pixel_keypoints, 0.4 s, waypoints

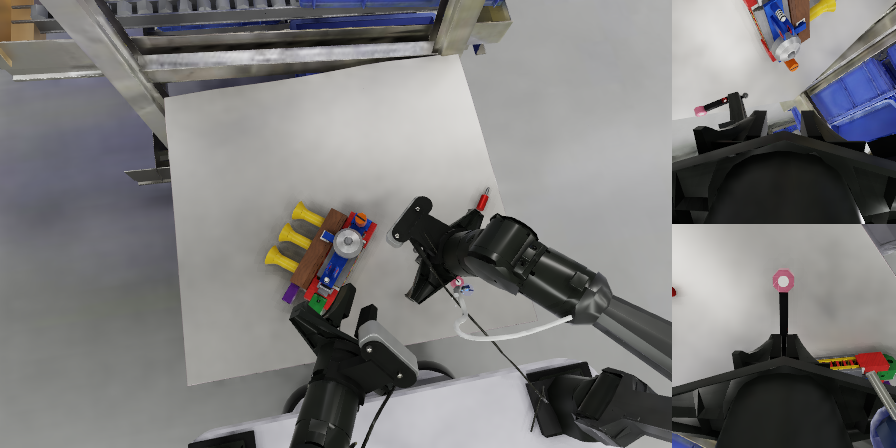R 144 52 681, -16 10 98, -62 76 -18, 4. L 27 104 555, 24 -62 75, -67 -66 -33, 31. Camera 750, 1 -27 -96

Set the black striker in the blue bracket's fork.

R654508452614503459604514460 L513692578521567567543598563
